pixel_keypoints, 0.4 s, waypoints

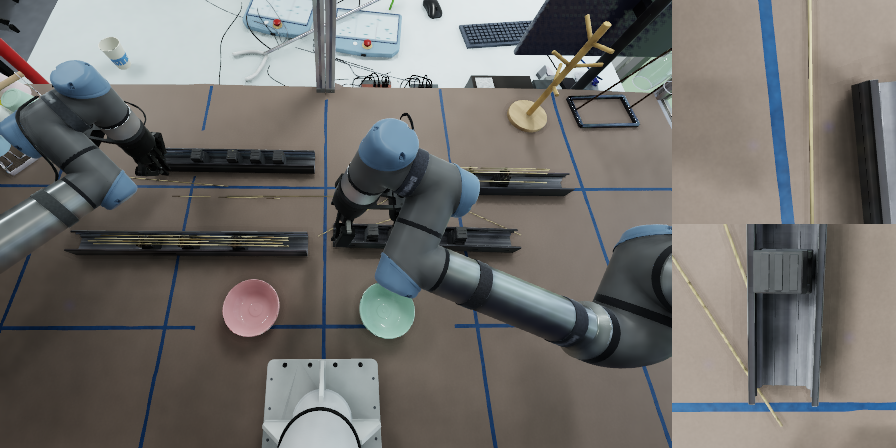R -2 -5 704, -27 36 89, 0 93 -37, 88. L -480 -152 837, -2 36 93, 8 -93 37, 15. Camera 808, 2 -37 -93

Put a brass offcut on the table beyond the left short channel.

R515464499499468498499528501 L318401573342425565338444562
